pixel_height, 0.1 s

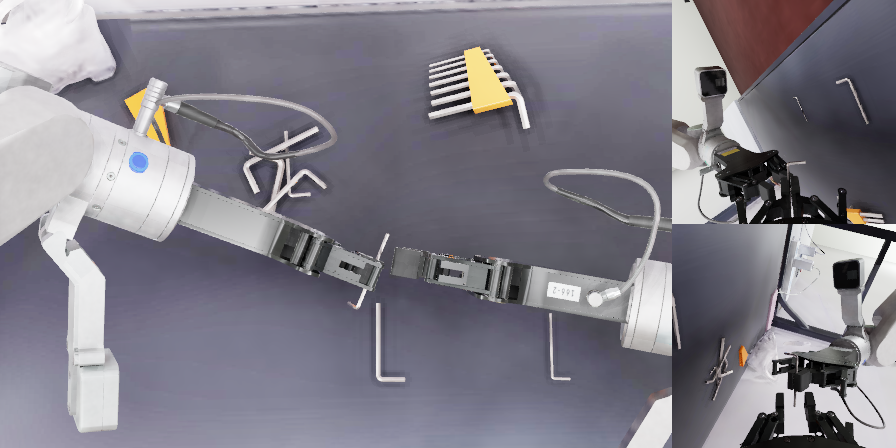R 29 587 115, -96 17 22, -22 -96 -20, 19. L -7 589 113, 84 49 -23, -39 84 37, 1. Camera 720, -4 97 24, 100 4 0

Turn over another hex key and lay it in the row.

R425259137504501515501 L369278135496499484499
